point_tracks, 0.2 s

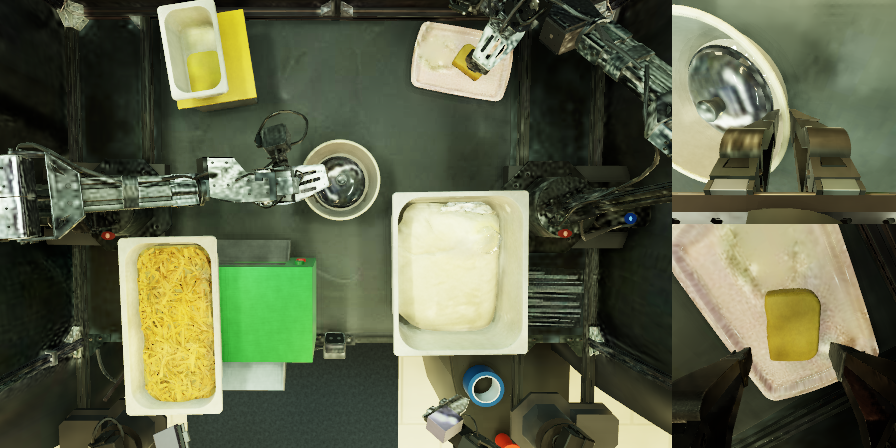R 304 -359 773, -9 -9 99, 58 -81 -2, 62. L -66 -77 803, 21 -10 97, -95 23 22, 8. Camera 871, 0 5 -100
0: (514.6, 26.3, 0.654)
1: (470.3, 67.8, 0.774)
2: (493.6, 35.4, 0.772)
10: (286.8, 188.7, 0.686)
11: (299.5, 189.8, 0.806)
12: (311.4, 186.5, 0.800)

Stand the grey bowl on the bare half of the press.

0: (514.7, 26.3, 0.654)
1: (470.4, 67.8, 0.774)
2: (493.8, 35.4, 0.772)
10: (286.8, 188.7, 0.686)
11: (301.1, 189.3, 0.805)
12: (309.7, 187.0, 0.801)
